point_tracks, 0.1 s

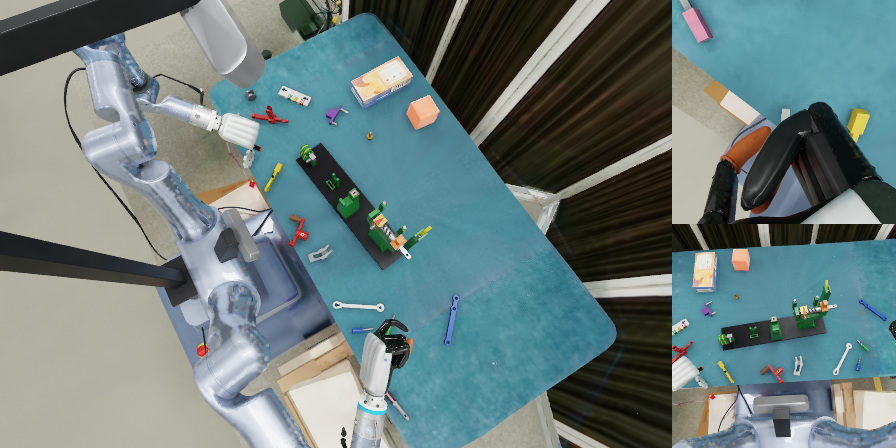R 155 237 714, 57 -30 76, -35 -93 -10, 16, tips -34 96 110, -57 111 138, -43 77 79, -57 76 66, -73 78 56. L -278 -252 1067, -7 31 95, 95 32 -3, 23, tips 13 95 118, 35 121 141, 30 83 80, 44 81 69, 59 84 56. Camera 1051, 0 -24 -97
0: (382.3, 370.5, 0.622)
1: (411.4, 342.6, 0.715)
2: (405.8, 327.5, 0.712)
3: (-0.034, 0.096, 0.110)
4: (-0.057, 0.111, 0.138)
5: (-0.043, 0.077, 0.079)
6: (-0.057, 0.076, 0.066)
7: (-0.073, 0.078, 0.056)
10: (241.8, 122.9, 0.954)
11: (255.5, 147.3, 1.067)
12: (242.9, 143.1, 1.068)
13: (0.013, 0.095, 0.118)
14: (0.035, 0.121, 0.141)
15: (0.030, 0.083, 0.080)
16: (0.044, 0.081, 0.069)
17: (0.059, 0.084, 0.056)

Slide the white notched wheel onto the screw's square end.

0: (382.3, 370.5, 0.622)
1: (411.9, 343.8, 0.716)
2: (405.4, 326.3, 0.712)
4: (-0.057, 0.110, 0.137)
10: (242.3, 125.1, 0.961)
11: (255.5, 149.0, 1.074)
12: (243.4, 145.0, 1.075)
